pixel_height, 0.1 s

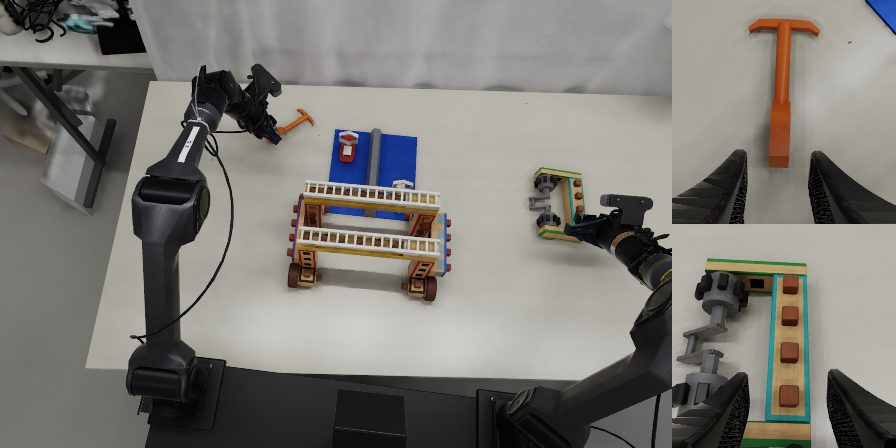R 548 876 393, 4 70 71, 100 2 -7, 44. L -140 874 617, 28 91 29, 67 3 -74, 35. Camera 950, 2 92 39, 100 -2 0

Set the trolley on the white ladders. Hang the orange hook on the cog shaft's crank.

R589221067501503507499 L267125076500500500499
